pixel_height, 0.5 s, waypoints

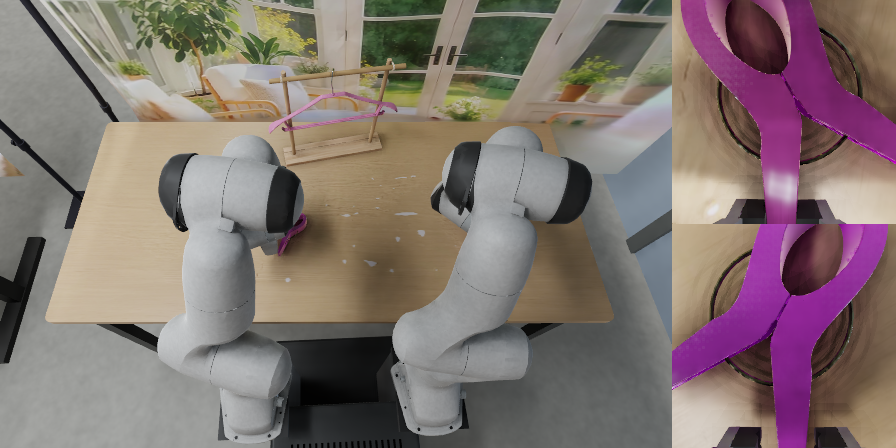R 419 1127 556, 0 100 0, 86 0 -51, 24. L -200 1128 553, 1 100 0, 21 -1 -98, 12. Camera 1154, 0 89 46, 100 0 0

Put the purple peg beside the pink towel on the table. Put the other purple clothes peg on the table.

R473230023500500500479 L269230026501500500493
